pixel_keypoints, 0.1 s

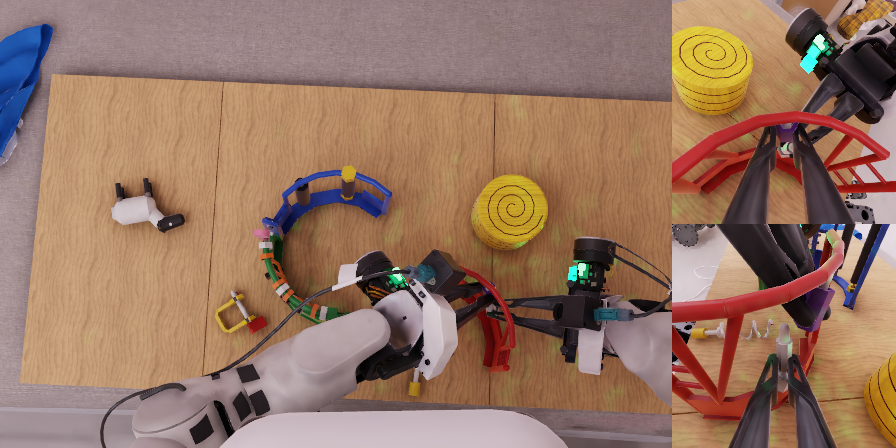R 168 87 979, -96 -9 26, 13 -98 15, 8. L 148 69 949, 82 -28 50, 53 70 -48, 12. Camera 1058, 0 -18 -98

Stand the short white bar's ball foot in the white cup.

R783645501662639500664611500 L552662500652613503641592497
